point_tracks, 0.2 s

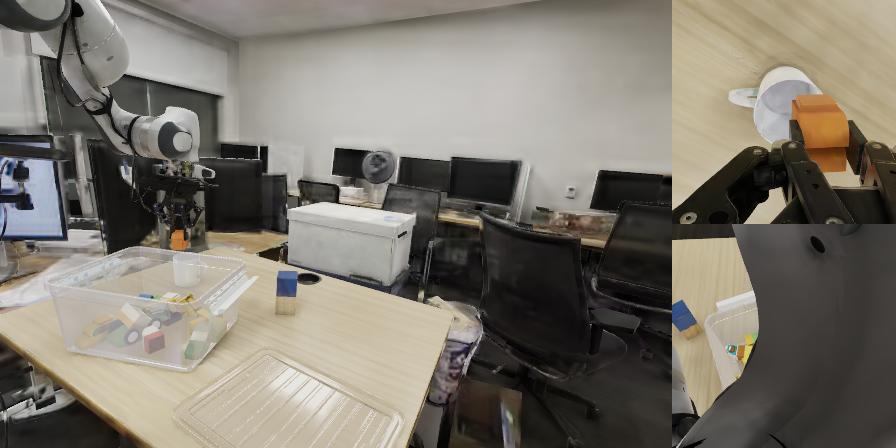R -448 32 928, -13 96 25, -99 -10 -11, 33. Camera 433, 7 -97 -24
0: (179.7, 194.0, 0.898)
1: (189.1, 236.1, 0.930)
2: (169.8, 234.3, 0.925)

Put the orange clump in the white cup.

0: (183.6, 195.8, 0.910)
1: (188.3, 237.0, 0.938)
2: (181.1, 236.6, 0.937)
